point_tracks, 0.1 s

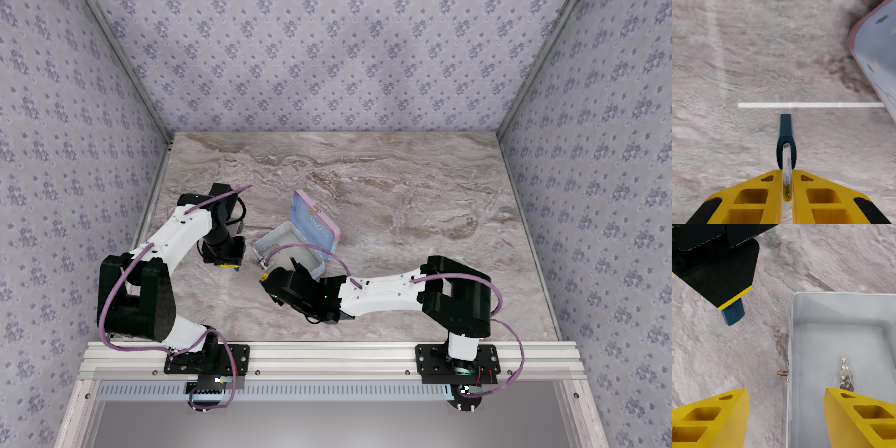R -150 117 892, -56 -26 79, 74 -59 33, 39. L -268 102 945, 4 56 83, 100 -3 -3, 4. Camera 945, 0 -50 -86
0: (298.2, 291.5, 0.797)
1: (265.3, 279.5, 0.882)
2: (284.4, 264.3, 0.901)
10: (218.6, 239.0, 0.845)
11: (237.3, 263.0, 0.945)
12: (228.2, 263.3, 0.945)

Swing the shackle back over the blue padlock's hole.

0: (298.3, 291.8, 0.798)
1: (265.7, 279.8, 0.884)
2: (285.0, 264.4, 0.903)
10: (218.4, 241.2, 0.854)
11: (235.1, 262.5, 0.958)
12: (227.5, 262.9, 0.957)
